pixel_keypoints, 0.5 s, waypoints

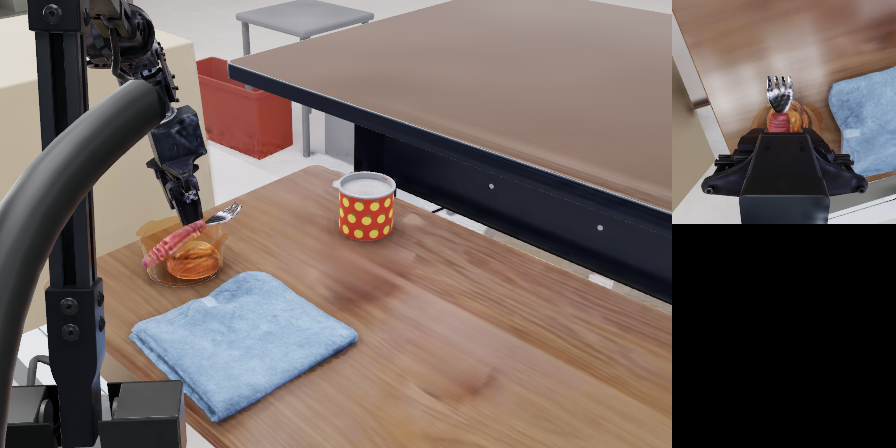R -157 -21 726, 14 84 53, 48 41 -77, 37. Camera 418, 0 -87 -50

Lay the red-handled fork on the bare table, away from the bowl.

R310305501334453499351483504
